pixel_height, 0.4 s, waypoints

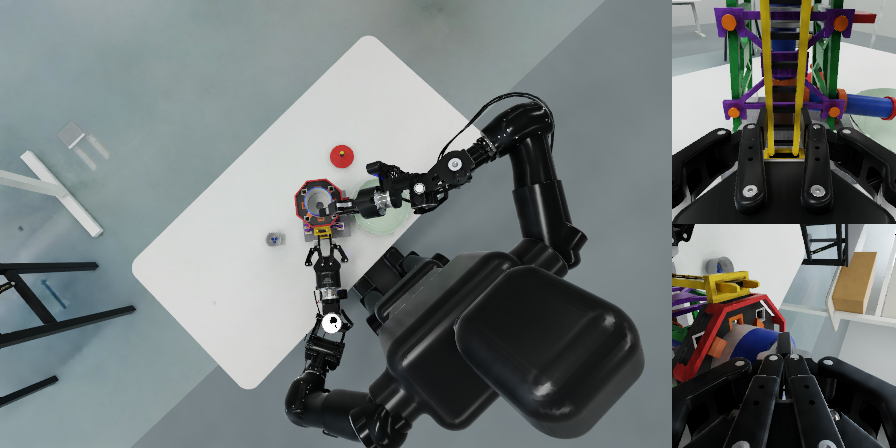R -39 889 121, -86 49 -10, -49 -87 -6, 0. L -45 1078 68, -9 18 98, 100 -1 10, 32. Camera 1173, -1 99 10, 100 1 0

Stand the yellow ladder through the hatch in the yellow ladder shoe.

R324212284500500500500 L325238087499500500515
